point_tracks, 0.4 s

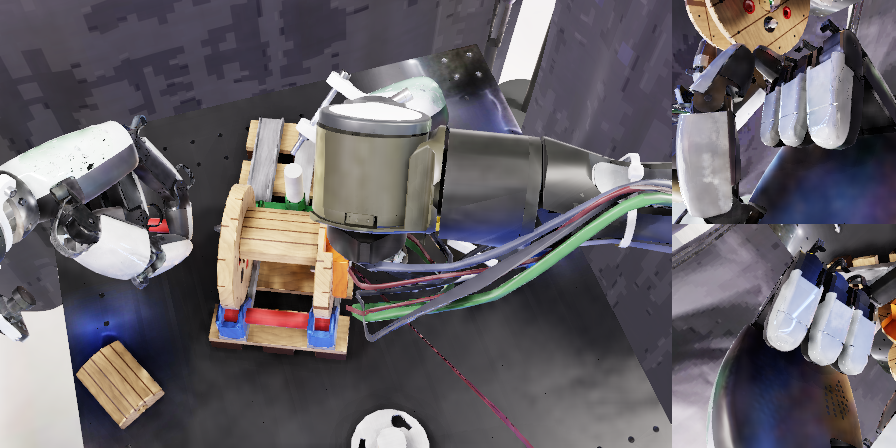R 44 10 651, -20 66 72, -9 72 -69, 21, tips 33 93 70, 33 47 75, 25 75 6, 39 75 -6, 52 74 -22. L -119 14 631, 87 32 37, -2 -74 67, 0, tips 24 -80 64, 23 -53 66, 23 -72 9, 39 -70 -3, 56 -67 -12. Camera 698, 0 -49 -87
0: (431.2, 125.8, 0.565)
1: (390.6, 218.6, 0.665)
2: (388.2, 255.4, 0.637)
3: (0.033, 0.093, 0.070)
4: (0.033, 0.047, 0.075)
5: (0.025, 0.075, 0.006)
6: (0.039, 0.075, -0.006)
7: (0.052, 0.074, -0.022)
10: (31.0, 191.4, 0.586)
11: (186.5, 232.3, 0.638)
12: (183.7, 251.5, 0.624)
13: (0.024, -0.080, 0.064)
14: (0.023, -0.053, 0.066)
15: (0.023, -0.072, 0.009)
16: (0.039, -0.070, -0.003)
17: (0.056, -0.067, -0.012)

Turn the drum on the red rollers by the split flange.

0: (455.8, 118.7, 0.562)
1: (415.3, 210.4, 0.665)
2: (411.5, 252.9, 0.632)
10: (-54.5, 224.7, 0.529)
11: (110.7, 246.1, 0.611)
12: (112.7, 268.6, 0.601)
13: (0.024, -0.080, 0.063)
